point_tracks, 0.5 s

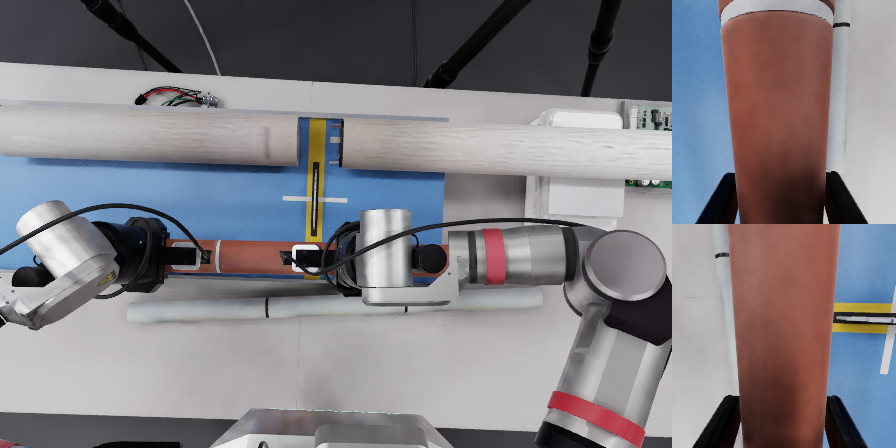R 24 61 888, -17 7 98, 2 -100 7, 57. L -302 54 883, 13 8 99, -2 100 -8, 57. Camera 1095, 2 2 -100
0: (365.9, 259.1, 0.770)
1: (349.4, 281.6, 0.885)
2: (350.2, 237.0, 0.891)
10: (121.4, 253.7, 0.764)
11: (158.5, 277.9, 0.880)
12: (160.6, 233.0, 0.886)

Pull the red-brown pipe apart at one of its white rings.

0: (380.9, 250.8, 0.760)
1: (362.4, 262.5, 0.876)
2: (362.8, 241.3, 0.879)
10: (133.7, 244.3, 0.755)
11: (170.1, 257.3, 0.872)
12: (171.1, 235.9, 0.875)
